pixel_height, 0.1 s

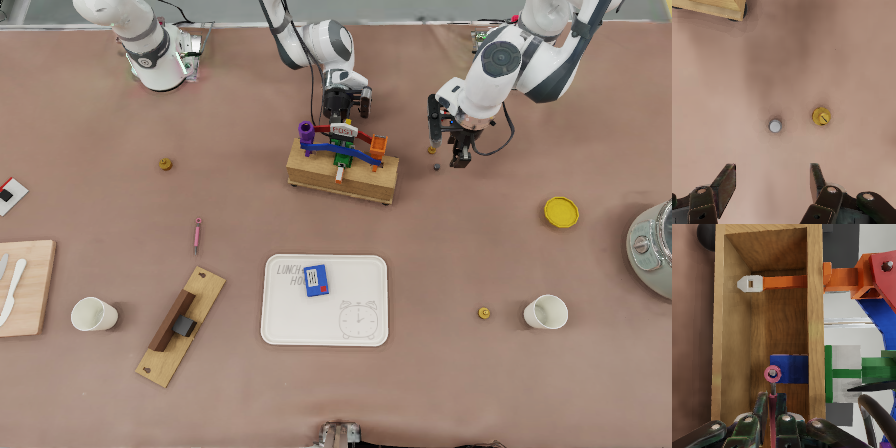R -24 975 535, -5 11 -99, 1 -99 -11, 8. L 284 965 531, -1 100 0, -1 0 100, 60. Camera 1050, -2 94 33, 100 2 0

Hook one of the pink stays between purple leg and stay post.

R334155075500502500492 L454153084500500500499
